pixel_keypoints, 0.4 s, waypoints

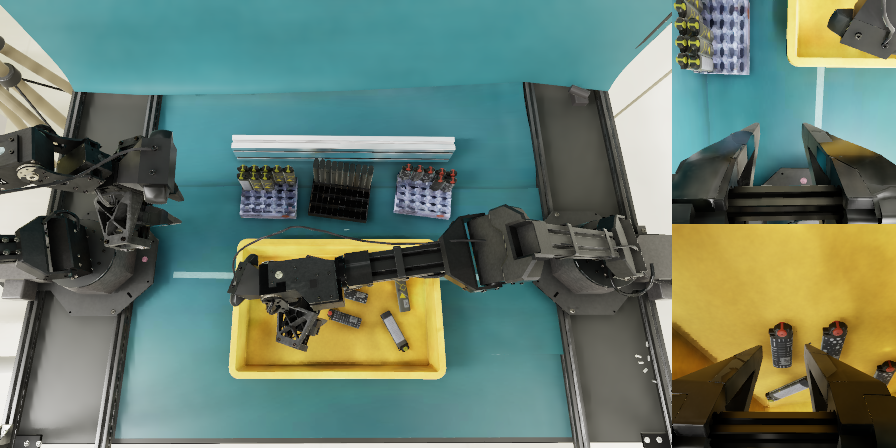R -22 157 750, 32 37 87, 32 -91 27, 31. L -243 -23 623, 40 26 88, 2 96 -29, 31. Camera 806, 1 -29 -96

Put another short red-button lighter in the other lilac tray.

R466612542485653536494610537 L272436500340503499343452501
